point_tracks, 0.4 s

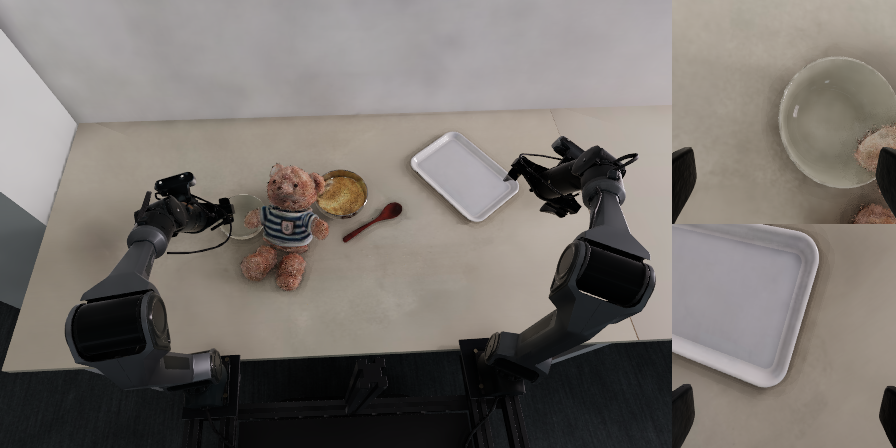R 431 -73 922, -10 11 99, 77 64 1, 99. L -291 -15 925, 4 -1 100, 97 -23 -4, 99. Camera 945, 1 -46 -89
0: (562.0, 180.2, 0.804)
1: (507.3, 174.6, 0.922)
2: (548.0, 208.4, 0.923)
10: (185.1, 217.2, 0.805)
11: (232.3, 211.4, 0.923)
12: (181.5, 223.6, 0.928)

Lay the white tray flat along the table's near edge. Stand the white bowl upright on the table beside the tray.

0: (566.5, 179.2, 0.823)
1: (511.5, 175.3, 0.941)
2: (549.7, 210.9, 0.940)
10: (185.6, 216.0, 0.812)
11: (233.2, 211.6, 0.929)
12: (183.1, 224.4, 0.935)
